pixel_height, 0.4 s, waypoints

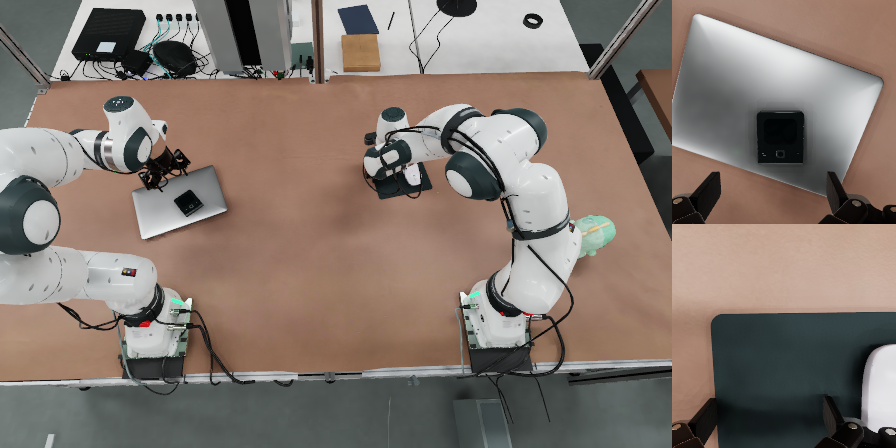R 193 1207 775, 5 100 1, 97 -5 23, 90. L -517 1049 655, 0 100 0, 74 0 67, 89. Camera 1208, 1 90 44, 100 -1 0

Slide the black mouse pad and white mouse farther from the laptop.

R389178000500501500500 L174183159500500500501
